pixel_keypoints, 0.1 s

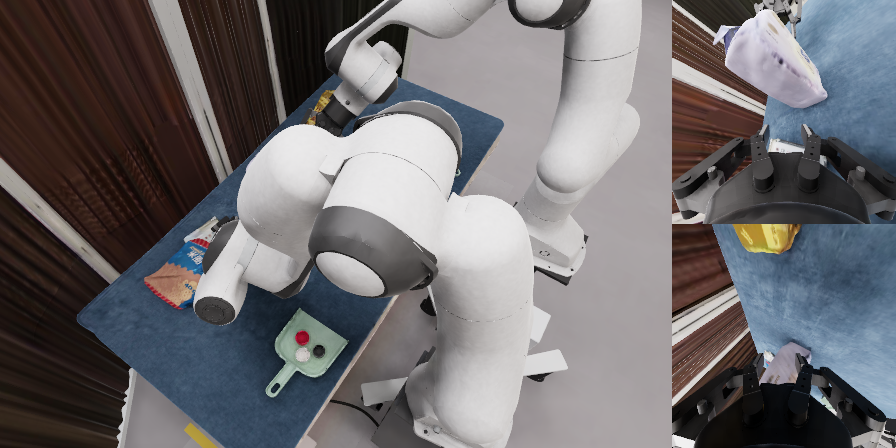R -76 -208 1126, -65 67 35, 75 63 18, 50. L -226 14 988, -6 -41 91, 65 67 35, 50. Camera 936, 0 -55 -83

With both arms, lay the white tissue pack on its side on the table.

R501338499464377500480399499 L400544500417521499398495501
